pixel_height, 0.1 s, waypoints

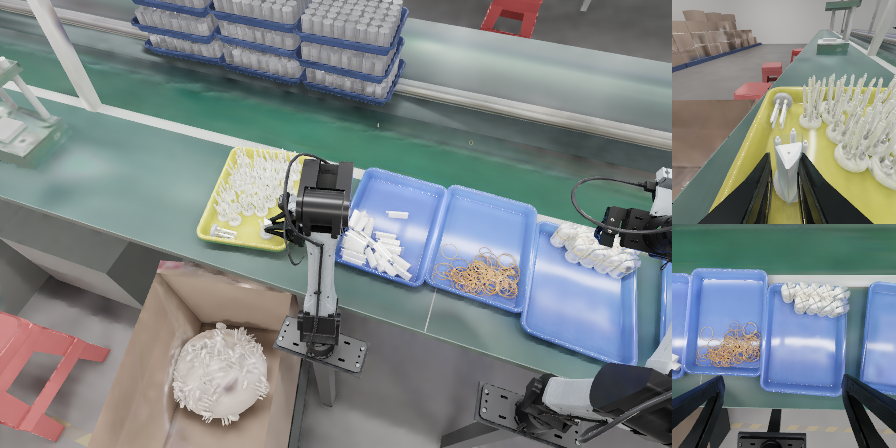R 523 611 365, 13 88 45, 95 2 -30, 98. L -176 853 553, -98 17 6, 6 2 100, 23. Camera 923, -1 84 55, 100 1 0

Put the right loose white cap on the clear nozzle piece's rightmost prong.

R629239312500500500501 L277220100500509498511
